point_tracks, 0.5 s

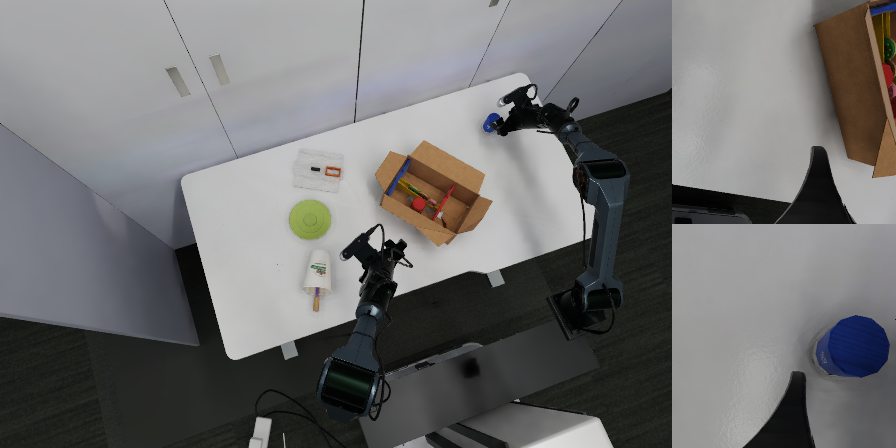R 504 -315 1484, -27 -17 95, 83 -53 14, 65. L 121 71 1239, 15 -29 95, 67 -67 -31, 49. Camera 1455, 0 -28 -96
0: (528.9, 118.3, 1.370)
1: (492.2, 126.6, 1.478)
2: (514.4, 112.4, 1.490)
10: (380.9, 270.0, 1.126)
11: (393.6, 243.0, 1.229)
12: (374.4, 261.1, 1.250)

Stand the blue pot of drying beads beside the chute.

0: (530.5, 118.9, 1.376)
1: (494.0, 126.7, 1.485)
2: (516.7, 113.0, 1.496)
10: (380.9, 270.0, 1.126)
11: (393.6, 242.8, 1.229)
12: (374.3, 261.1, 1.251)
